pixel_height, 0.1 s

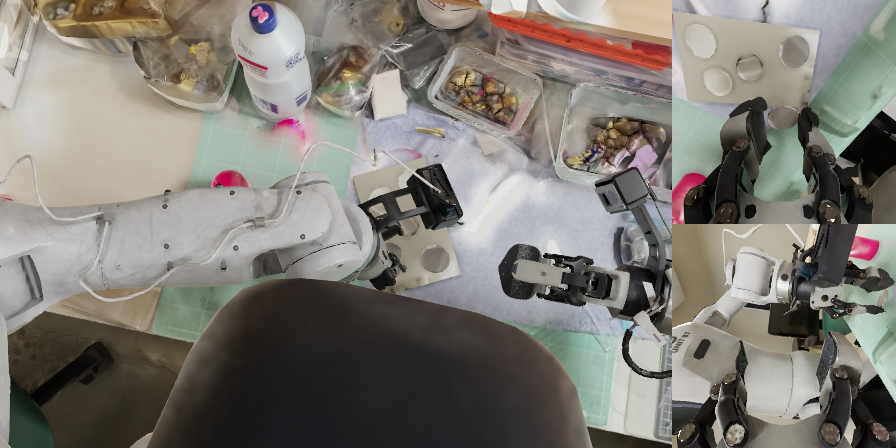R 182 862 128, -98 0 21, 4 98 17, 75. L 66 1026 170, 38 92 7, 37 -9 -92, 28. Camera 1100, 0 98 20, 100 0 0

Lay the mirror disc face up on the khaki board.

R511268238500500500501 L396254059496493515484
